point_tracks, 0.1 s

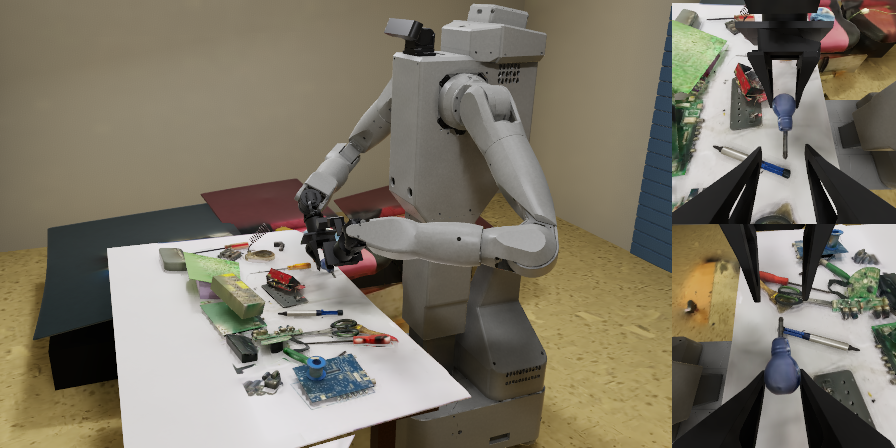R -31 115 1930, 25 87 -42, -95 13 -30, 37. L -3 109 1842, -26 38 89, 94 -12 32, 45. Camera 888, 0 -94 -34
0: (315.9, 227.4, 1.980)
1: (334.5, 261.3, 1.938)
2: (316.3, 264.0, 1.921)
10: (346.2, 247.4, 1.735)
11: (345.5, 260.7, 1.852)
12: (323.9, 263.8, 1.831)

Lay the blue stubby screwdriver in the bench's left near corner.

0: (316.0, 226.1, 1.977)
1: (332.8, 260.2, 1.934)
2: (318.7, 262.3, 1.920)
10: (345.7, 246.8, 1.740)
11: (345.0, 260.1, 1.857)
12: (323.3, 263.1, 1.835)
